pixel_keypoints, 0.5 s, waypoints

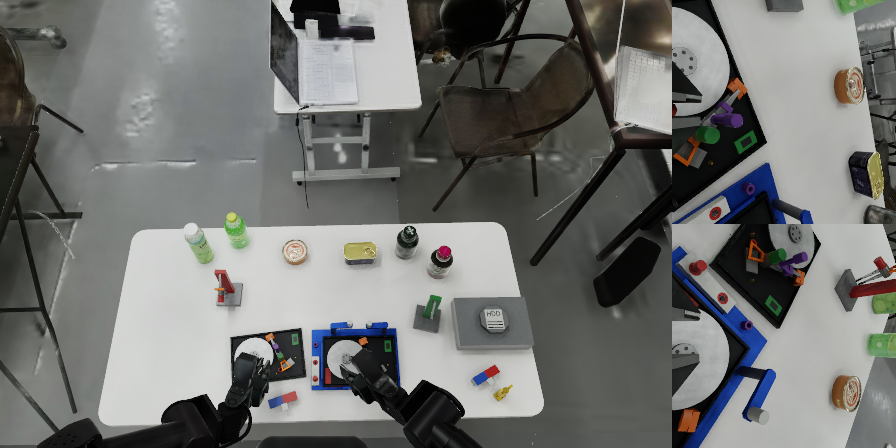R 36 368 1323, -50 -18 85, 75 -57 32, 24. L -190 371 1336, 23 -31 92, 95 27 -15, 11. Camera 1437, 0 -49 -87

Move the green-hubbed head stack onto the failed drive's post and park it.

R497720530464710521473693522 L388752479412710481404707480
